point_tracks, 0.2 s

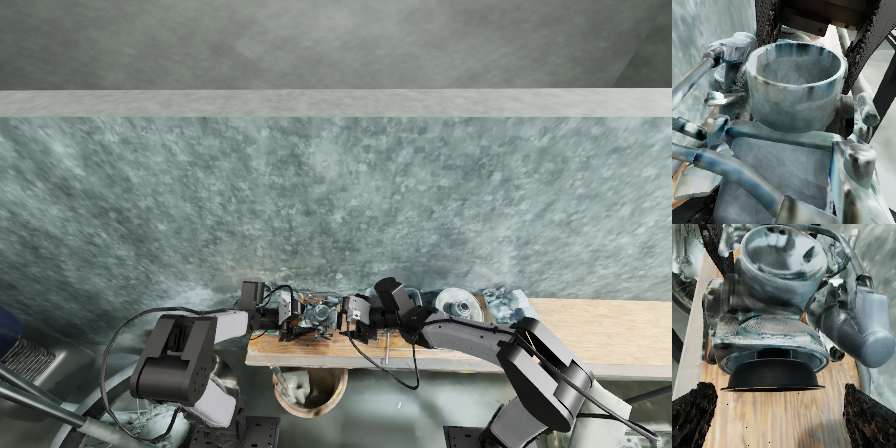R 26 270 799, -78 24 58, 14 -84 53, 74. L -71 277 814, 95 13 28, 11 72 -68, 54. Camera 869, -2 -69 -73
0: (382.3, 317.5, 0.730)
1: (343.1, 337.0, 0.774)
2: (347.1, 303.1, 0.824)
10: (269.0, 319.1, 0.780)
11: (312.1, 333.1, 0.789)
12: (310.9, 308.5, 0.839)

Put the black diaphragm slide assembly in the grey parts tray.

0: (380.1, 317.9, 0.734)
1: (341.8, 338.4, 0.777)
2: (345.0, 304.4, 0.828)
10: (269.0, 319.2, 0.780)
11: (311.7, 326.2, 0.802)
12: (311.2, 315.0, 0.826)
